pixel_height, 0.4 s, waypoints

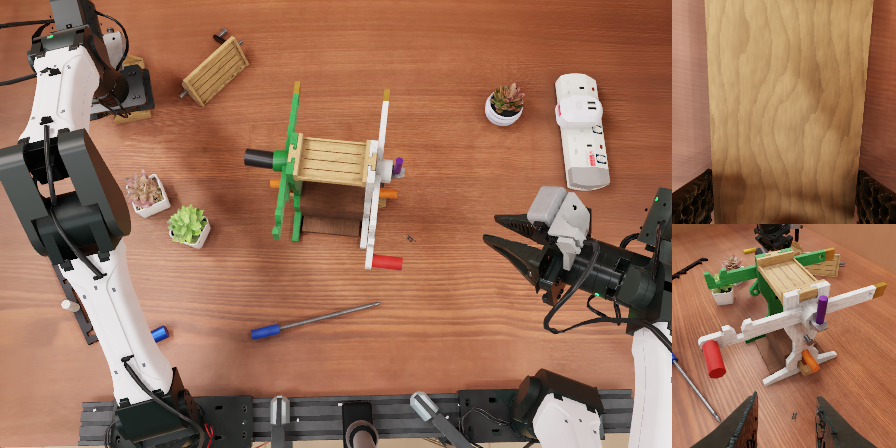R 186 643 190, -78 41 48, 52 -1 85, 26. L -367 865 488, -4 97 24, 98 -1 19, 62. Camera 880, -1 95 30, 100 1 0

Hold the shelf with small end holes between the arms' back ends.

R499232237500500500500 L120091056501500500459
